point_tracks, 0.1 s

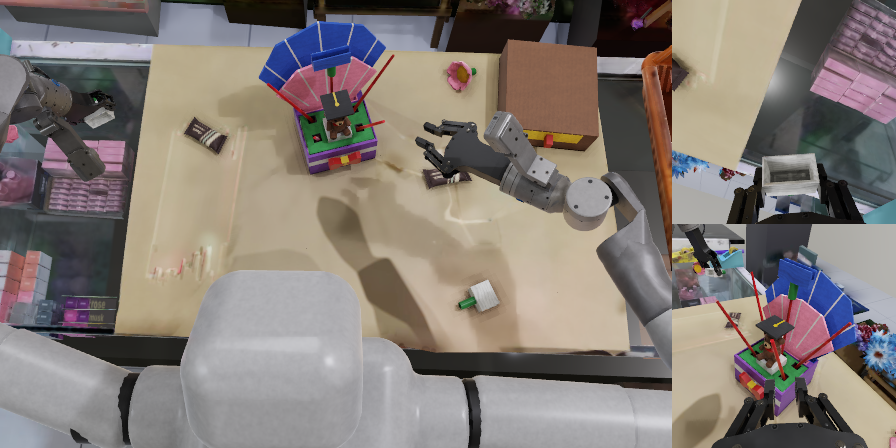R 140 -138 903, -81 -45 38, 52 -85 10, 19. L -437 -205 1064, 7 -6 100, -91 41 9, 45. Camera 1040, -1 -31 -95
0: (496.8, 166.9, 0.858)
1: (419.9, 146.0, 0.901)
2: (432.5, 125.0, 0.906)
10: (62.1, 102.5, 0.945)
11: (81.8, 119.6, 1.067)
12: (112.8, 104.3, 1.061)

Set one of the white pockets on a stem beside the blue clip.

0: (496.8, 167.0, 0.858)
1: (419.9, 146.2, 0.902)
2: (432.6, 124.9, 0.906)
10: (70.2, 92.6, 0.922)
11: (96.2, 111.8, 1.044)
12: (120.3, 97.2, 1.037)
